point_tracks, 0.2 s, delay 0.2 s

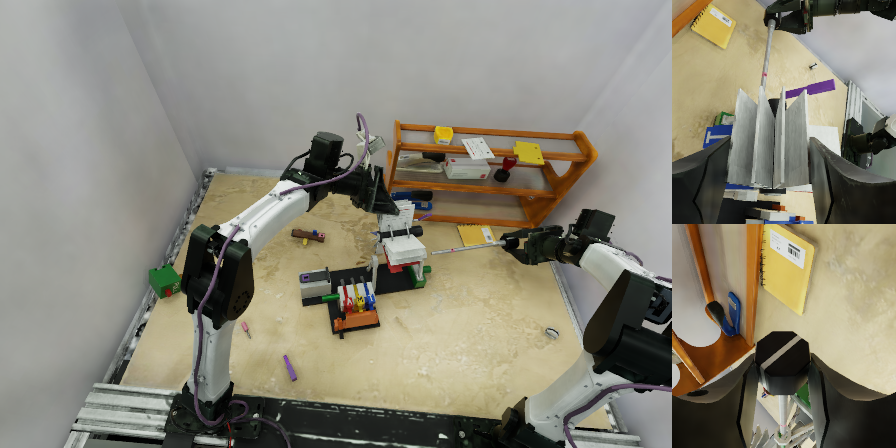R 473 48 874, -14 -11 98, 11 98 13, 38. L 125 -44 755, 96 13 25, 21 26 -94, 59. Camera 819, 2 -62 -79
0: (546.2, 250.7, 0.756)
1: (511.3, 231.4, 0.870)
2: (512.2, 252.5, 0.878)
10: (340.3, 197.4, 0.725)
11: (396.2, 208.8, 0.718)
12: (383.7, 201.7, 0.793)

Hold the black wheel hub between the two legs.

0: (546.1, 250.8, 0.756)
1: (511.3, 234.1, 0.871)
2: (512.0, 249.9, 0.877)
10: (342.3, 207.4, 0.749)
11: (395.4, 218.8, 0.742)
12: (386.6, 212.8, 0.805)
